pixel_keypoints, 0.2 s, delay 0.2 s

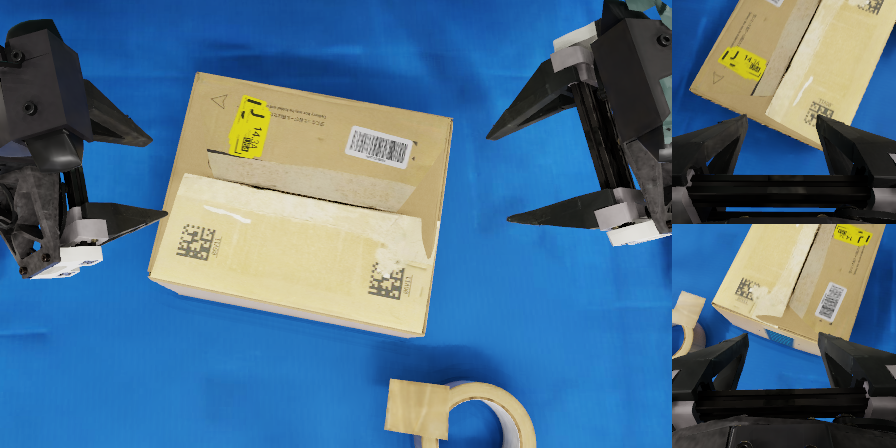R 139 -40 481, -70 28 65, -20 -96 19, 59. L -157 -38 504, 61 2 79, 25 95 -21, 60. Camera 681, 2 -21 -98

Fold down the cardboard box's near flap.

R842327503692497502666344505 L122394475286489472268341474
